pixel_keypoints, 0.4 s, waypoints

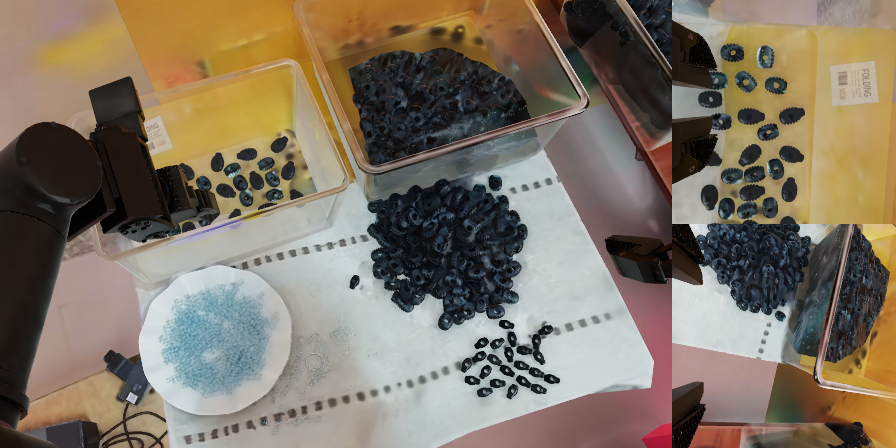R 334 -8 765, -28 -15 95, 84 -52 17, 82. L -199 -5 907, 3 15 99, 94 -33 3, 26. Camera 879, 0 -38 -92

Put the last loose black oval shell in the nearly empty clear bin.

R875517500765524500833456500 L318461474363477477326496477
